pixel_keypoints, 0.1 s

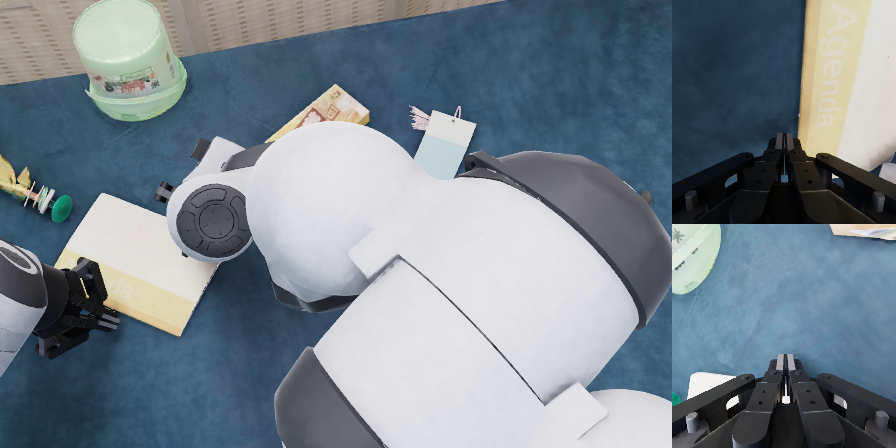R -191 -20 934, -25 -5 97, 86 45 24, 1. L -297 122 862, 34 34 88, 37 -91 20, 1. Camera 859, 0 -46 -89

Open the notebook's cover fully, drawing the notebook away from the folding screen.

R370488512359479511370487510 L205608513275632511269650512
